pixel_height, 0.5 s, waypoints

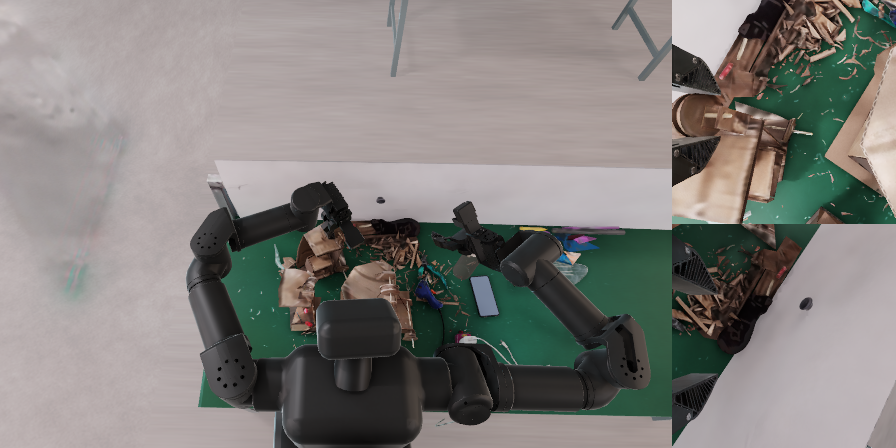R 340 1045 577, -26 71 65, 84 -16 52, 71. L 12 1137 609, 6 99 13, -85 12 -51, 40. Camera 1394, 0 87 49, 100 0 0

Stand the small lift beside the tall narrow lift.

R446227349500500500499 L338229280500500500494
